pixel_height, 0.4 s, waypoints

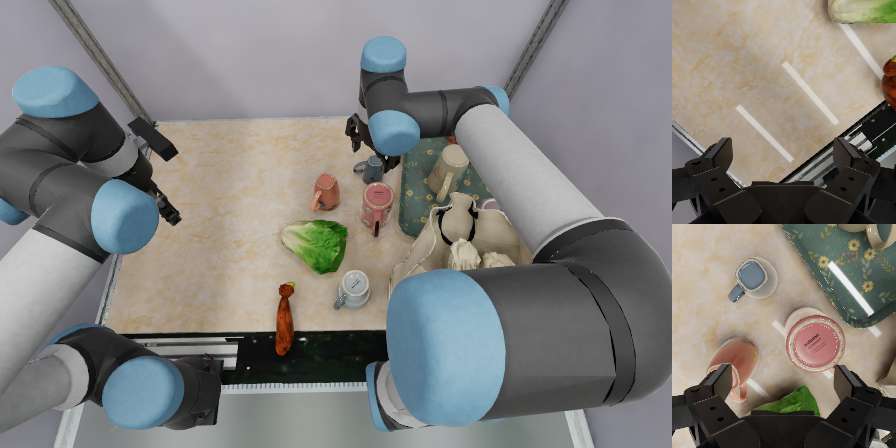R 77 682 507, 0 100 0, 71 0 -70, 85. L -351 594 328, 0 100 -1, 76 -1 -65, 85. Camera 909, -1 90 44, 100 1 0

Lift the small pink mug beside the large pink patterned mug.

R326170157499502501500 L161207315
